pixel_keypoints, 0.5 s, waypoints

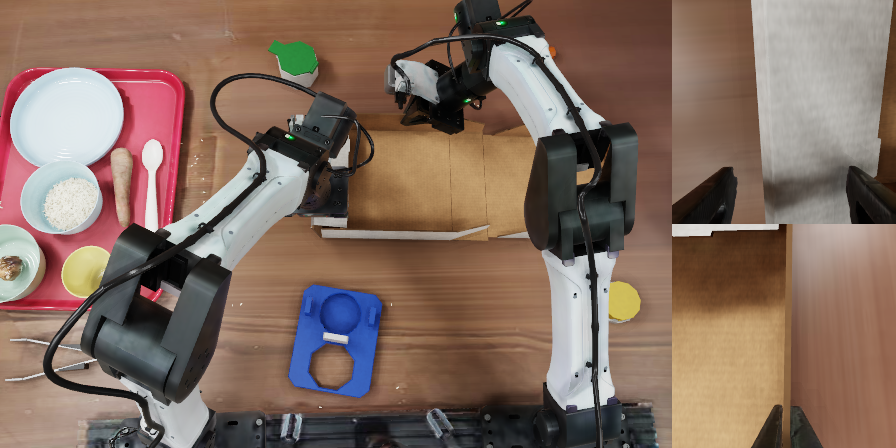R 117 -169 951, -56 26 78, 2 -94 33, 2. L -25 -35 894, 10 14 98, 99 1 -10, 53. Camera 905, -1 -29 -96

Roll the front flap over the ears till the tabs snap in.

R626293500572350501572336499 L468440505508464501465466505
